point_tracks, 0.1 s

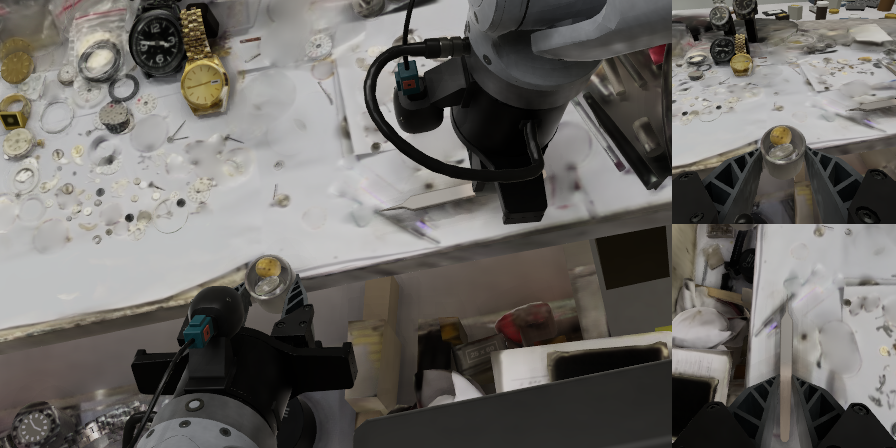R 99 -29 924, -8 44 90, -13 -90 43, 8. L -42 49 929, 16 -53 83, 97 -6 -23, 32. Camera 854, -25 -39 -89
0: (516.0, 88.5, 0.817)
1: (484.5, 199.8, 0.918)
2: (477.2, 163.1, 0.930)
10: (235.1, 408.2, 0.829)
11: (311.0, 293.0, 0.923)
12: (238.3, 296.7, 0.935)

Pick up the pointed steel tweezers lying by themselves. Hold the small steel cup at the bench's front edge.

0: (518.5, 92.1, 0.821)
1: (484.5, 196.8, 0.924)
2: (479.3, 171.0, 0.933)
10: (235.2, 371.1, 0.834)
11: (303.4, 261.6, 0.930)
12: (248.2, 264.6, 0.939)
